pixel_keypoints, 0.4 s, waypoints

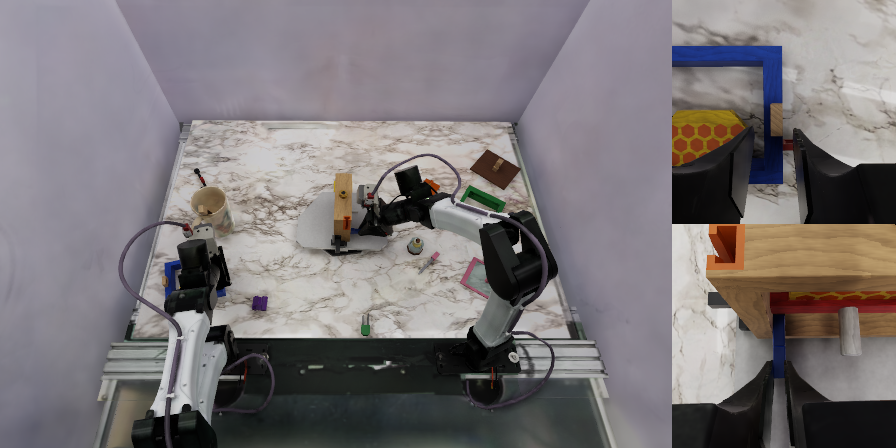R 68 15 1002, -86 23 45, 2 -88 48, 9. L -308 125 956, -18 -25 95, 97 -21 12, 31. Camera 951, 1 -50 -87

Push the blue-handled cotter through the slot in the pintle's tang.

R563492499521512502521502497 L374602500392569501369577500
